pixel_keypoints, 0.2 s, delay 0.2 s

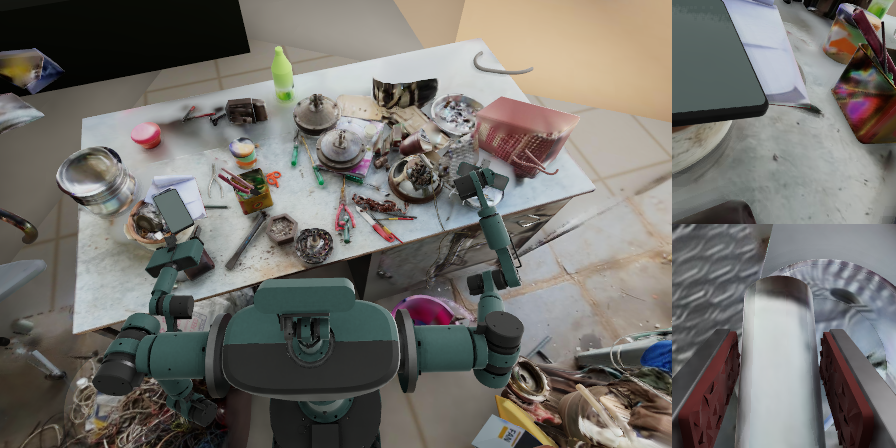R 498 -170 1292, 27 -14 95, 90 38 -20, 29. L -478 32 1167, -4 -65 76, 94 -28 -18, 86. Camera 1189, 0 -48 -88

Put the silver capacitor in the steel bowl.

R646431508639428505645432509 L339556500
